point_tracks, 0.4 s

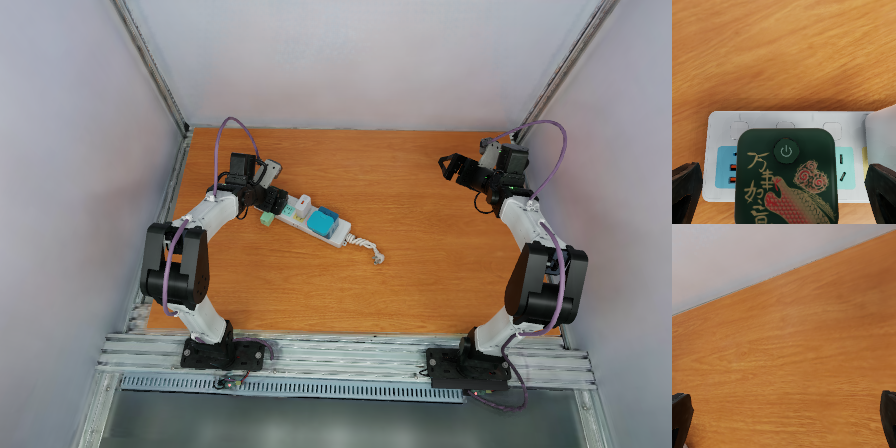R 323 -153 999, -36 -43 83, 85 20 48, 92. L -184 -88 1059, 27 -11 96, 88 42 -21, 88. Camera 999, 1 -47 -88
0: (487.6, 181.9, 0.900)
1: (441.3, 160.9, 0.972)
2: (470.6, 172.5, 1.026)
10: (250.4, 194.6, 0.945)
11: (287.6, 200.9, 1.048)
12: (255.3, 185.6, 1.071)

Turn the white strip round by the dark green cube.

0: (487.6, 181.8, 0.900)
1: (441.3, 160.9, 0.972)
2: (470.6, 172.4, 1.026)
10: (254.3, 199.8, 0.975)
11: (289.9, 205.4, 1.078)
12: (258.3, 191.4, 1.101)
